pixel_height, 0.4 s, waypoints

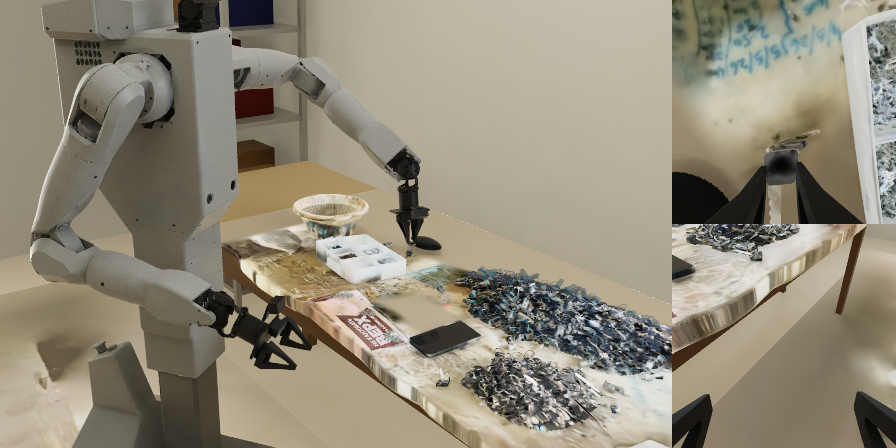R -80 844 1479, 88 36 -31, -33 2 -94, 89. L 220 818 2110, 7 98 -20, -97 2 -26, 19. Base. Camera 886, 0 34 94, 100 0 0

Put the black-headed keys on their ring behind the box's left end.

R299355042 L401245030502499501481 B500500500
